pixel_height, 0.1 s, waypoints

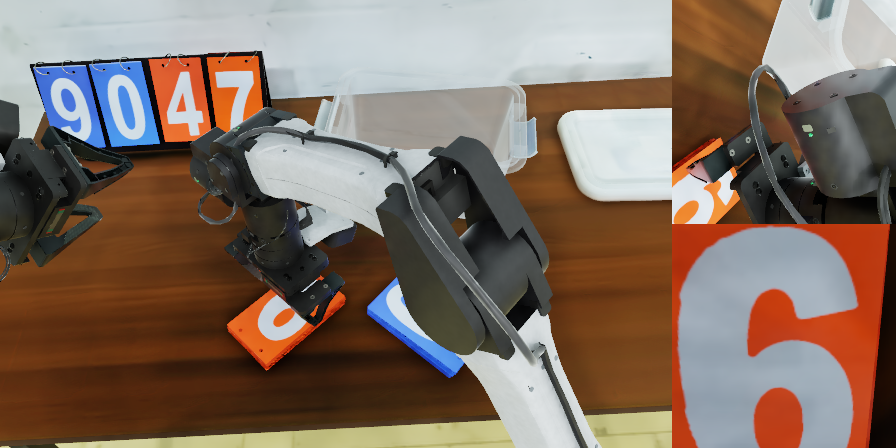R -78 638 404, 5 100 -4, 70 -6 -71, 98. L -242 425 390, 51 54 67, 62 -77 15, 74. Camera 700, -2 78 63, 100 3 0

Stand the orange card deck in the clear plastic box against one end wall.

R283292064501500502500 L101190276500500500499
